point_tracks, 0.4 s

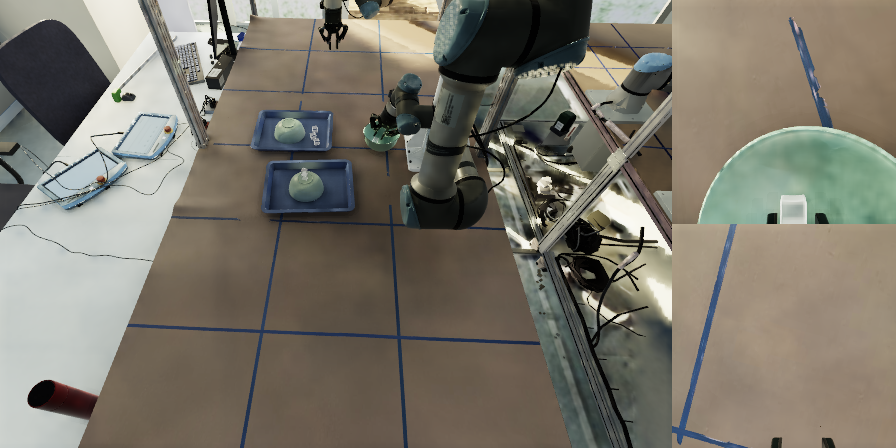R -12 -836 1626, 0 59 81, 98 -17 13, 30. L 179 -371 1437, -23 32 92, 91 41 9, 29. Camera 999, 0 -59 -81
0: (333.2, 19.1, 1.529)
1: (328.2, 46.9, 1.623)
2: (338.6, 45.7, 1.629)
10: (389.9, 117.5, 1.326)
11: (384.4, 137.4, 1.439)
12: (373.8, 132.2, 1.435)

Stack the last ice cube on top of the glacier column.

0: (333.2, 19.0, 1.529)
1: (328.2, 46.9, 1.623)
2: (338.6, 45.7, 1.629)
10: (387.3, 121.3, 1.348)
11: (382.1, 140.6, 1.461)
12: (371.5, 135.5, 1.457)
